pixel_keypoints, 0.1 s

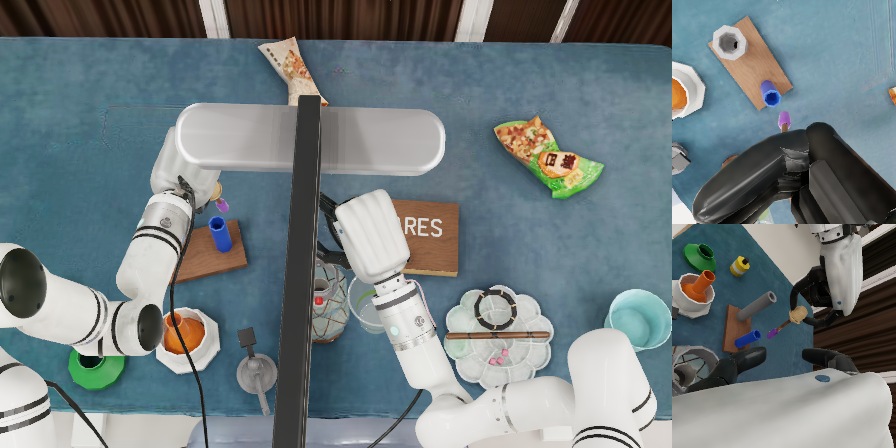R -42 -4 1015, -83 -14 54, -12 -90 -41, 36, tips 1 97 122, -13 129 147, -18 70 92, -34 75 80, -51 77 69. L -178 -51 1083, 9 27 96, 30 -92 23, 25, tips -2 98 118, 17 122 145, 20 69 88, 37 74 78, 53 77 69. Camera 1209, 0 -42 -91

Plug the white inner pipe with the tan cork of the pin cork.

R547516500471522499466468501t500500500i500501500 L346433477381443478373473485t500500500i500500500
